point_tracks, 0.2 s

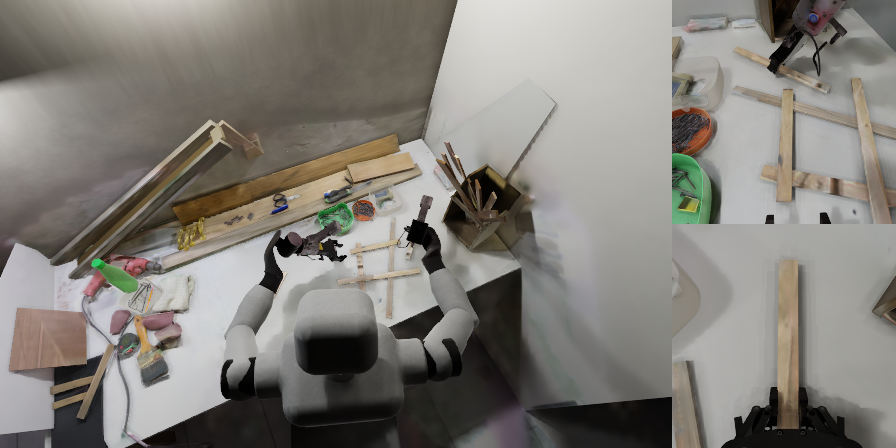R 340 31 1475, 21 0 98, 93 31 -20, 18. L 20 107 1370, 73 14 67, 29 82 -49, 45. Camera 1311, -2 -51 -86
0: (416.5, 231.9, 1.358)
1: (411.5, 230.0, 1.479)
2: (420.4, 232.8, 1.472)
10: (318.0, 248.4, 1.289)
11: (343.6, 258.3, 1.354)
12: (338.7, 244.2, 1.386)

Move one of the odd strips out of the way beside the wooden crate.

0: (415.8, 232.2, 1.360)
1: (412.5, 230.8, 1.480)
2: (418.2, 232.6, 1.475)
10: (322.2, 246.8, 1.294)
11: (347.4, 257.4, 1.358)
12: (342.8, 243.4, 1.389)
